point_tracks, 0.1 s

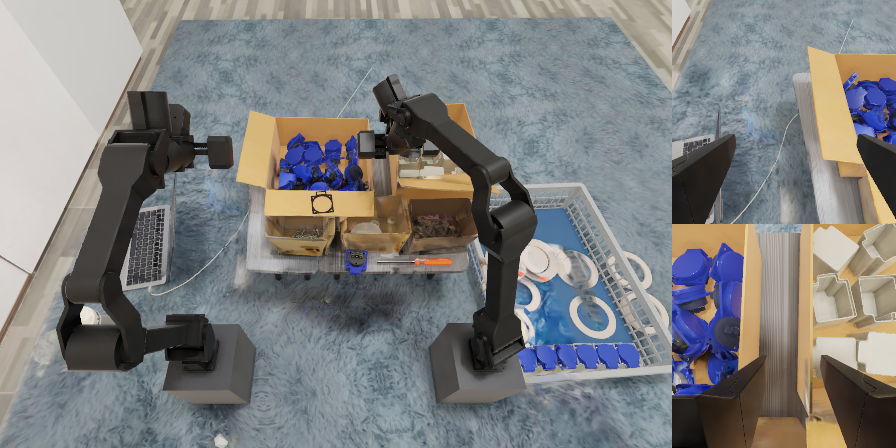R 142 -176 906, 0 9 100, 100 -3 0, 37. L -290 -157 757, 1 -29 96, 100 2 -1, 86. Camera 822, 0 -55 -84
0: (401.6, 137.6, 0.787)
1: (381.7, 153.4, 0.906)
2: (404.6, 152.8, 0.906)
10: (170.9, 155.1, 0.642)
11: (222.0, 149.0, 0.756)
12: (171.1, 148.3, 0.757)

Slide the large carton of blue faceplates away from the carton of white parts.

0: (395.1, 139.3, 0.786)
1: (375.9, 155.0, 0.906)
2: (399.0, 154.5, 0.906)
10: (170.9, 155.1, 0.642)
11: (221.9, 149.0, 0.756)
12: (171.1, 148.3, 0.757)
